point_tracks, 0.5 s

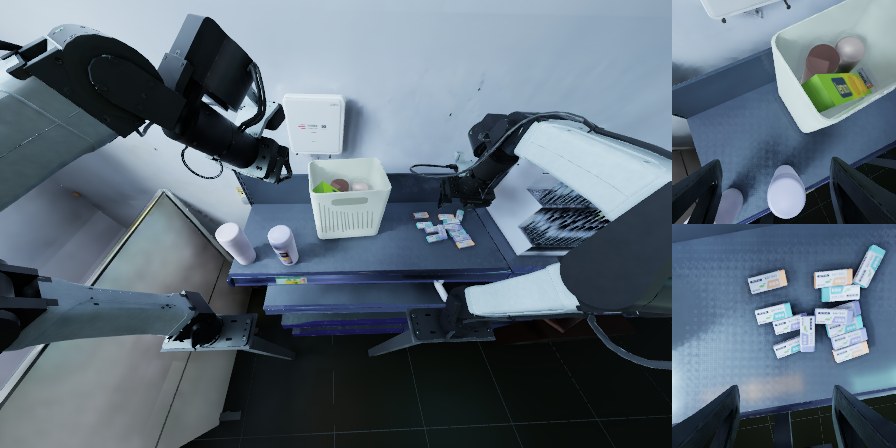R 335 -54 540, 4 43 90, 99 9 -9, 64. L -134 -117 398, 22 3 97, 93 31 -22, 71. Camera 553, 2 -61 -79
0: (479.3, 178.1, 0.432)
1: (437.2, 204.2, 0.544)
2: (468.0, 206.5, 0.536)
10: (228.4, 143.2, 0.281)
11: (291.4, 173.9, 0.388)
12: (254.8, 163.4, 0.408)

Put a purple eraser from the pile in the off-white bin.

0: (482.4, 196.6, 0.463)
1: (440.6, 218.0, 0.572)
2: (469.0, 220.2, 0.569)
10: (228.6, 143.1, 0.281)
11: (291.4, 173.8, 0.388)
12: (254.9, 163.4, 0.408)
